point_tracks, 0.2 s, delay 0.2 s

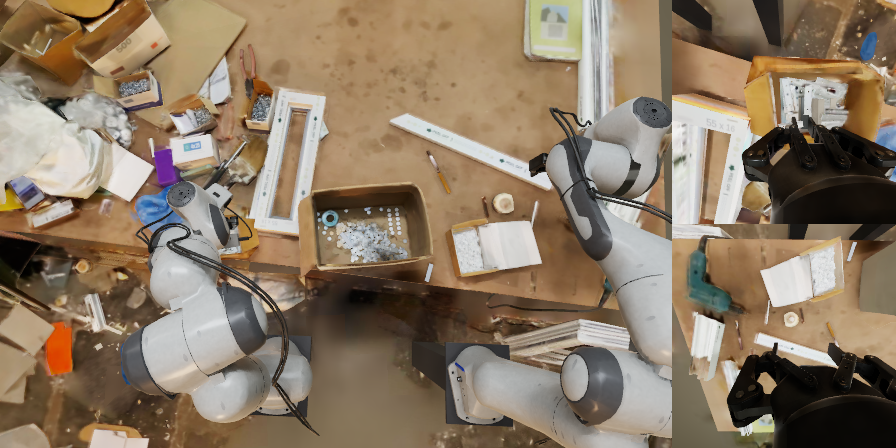R 556 -126 1021, 0 21 98, -99 -12 2, 87. L -355 21 1236, 1 26 96, -99 14 -3, 24. Camera 1285, 0 -20 -98
0: (576.4, 158.8, 0.903)
1: (569.2, 178.3, 1.019)
2: (528.0, 173.4, 1.022)
10: (211.7, 220.1, 1.121)
11: (216.9, 231.5, 1.236)
12: (230.7, 229.6, 1.237)

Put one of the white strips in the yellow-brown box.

0: (576.3, 158.8, 0.903)
1: (569.3, 178.3, 1.019)
2: (527.9, 173.5, 1.022)
10: (211.0, 220.6, 1.118)
11: (216.2, 231.7, 1.234)
12: (230.2, 229.7, 1.235)
